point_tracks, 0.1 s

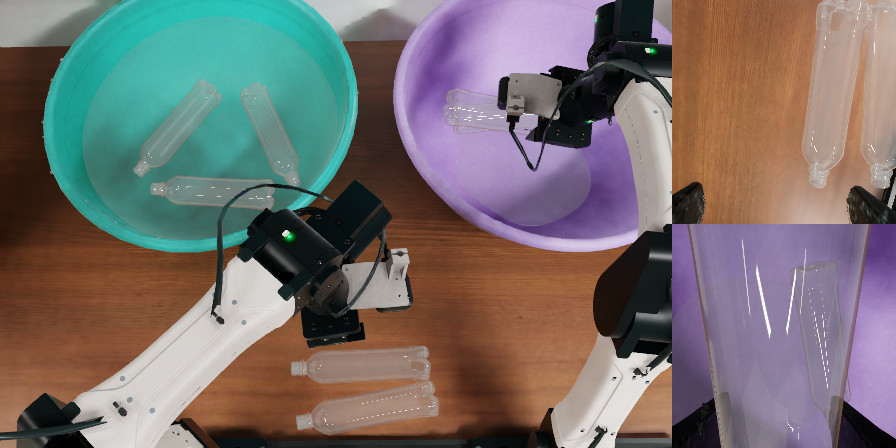R 296 -155 840, -23 3 97, 11 -99 5, 49. L 7 109 732, 20 36 91, 12 92 -39, 67. Camera 900, -2 -37 -93
0: (588.6, 100.5, 0.723)
1: (533.2, 142.9, 0.838)
2: (537.3, 97.1, 0.841)
10: (319.7, 283.7, 0.622)
11: (345.3, 341.3, 0.715)
12: (337.1, 275.8, 0.749)

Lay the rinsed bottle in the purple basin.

0: (605.4, 90.0, 0.728)
1: (557.4, 123.3, 0.846)
2: (557.0, 106.1, 0.848)
10: (330.0, 306.2, 0.629)
11: (343.8, 361.1, 0.724)
12: (336.1, 294.7, 0.757)
